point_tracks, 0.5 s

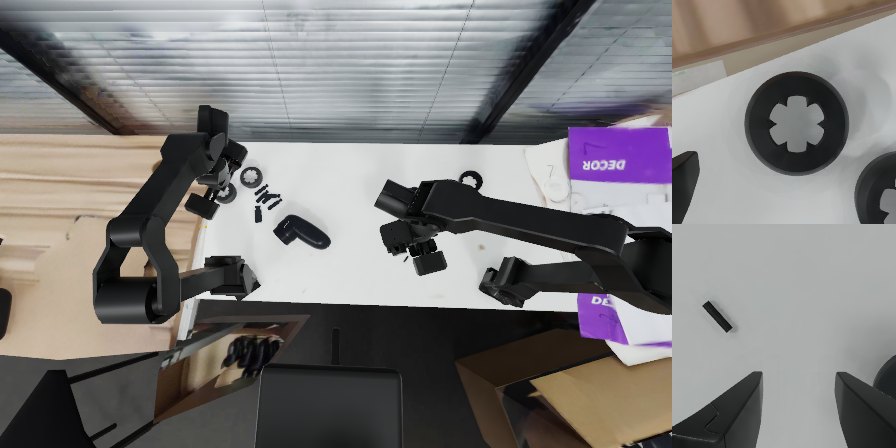R 180 31 680, 4 25 97, -25 -94 25, 30. L -286 -94 713, -28 12 95, 38 -90 22, 85. Camera 723, -3 -24 -97
0: (424.8, 224.4, 0.564)
1: (415.2, 247.0, 0.673)
2: (408.5, 227.0, 0.686)
10: (215.4, 172.4, 0.598)
11: (231.3, 168.5, 0.725)
12: (211.4, 205.1, 0.701)

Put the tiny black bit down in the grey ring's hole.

0: (425.6, 249.8, 0.545)
1: (421.4, 264.5, 0.656)
2: (403.0, 251.6, 0.666)
10: (215.3, 172.3, 0.598)
11: (231.3, 168.3, 0.724)
12: (211.4, 205.2, 0.701)
